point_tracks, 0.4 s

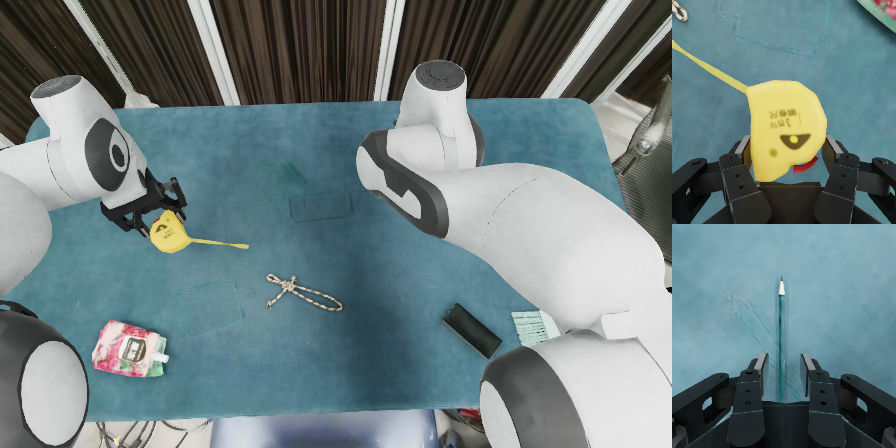R 144 -88 901, -1 37 93, -64 71 -29, 29. L -345 0 853, 13 59 80, -89 42 -16, 60. Camera 878, 0 -36 -93
0: (414.0, 152.6, 0.790)
1: (410.9, 174.8, 0.908)
2: (397.0, 190.6, 0.894)
10: (132.9, 184.6, 0.757)
11: (144.5, 232.6, 0.846)
12: (182.6, 215.8, 0.859)

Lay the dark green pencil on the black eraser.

0: (409.4, 159.4, 0.825)
1: (407.2, 179.1, 0.944)
2: (393.2, 195.2, 0.929)
10: (132.8, 183.4, 0.758)
11: (154.1, 227.1, 0.851)
12: (172.9, 218.8, 0.858)
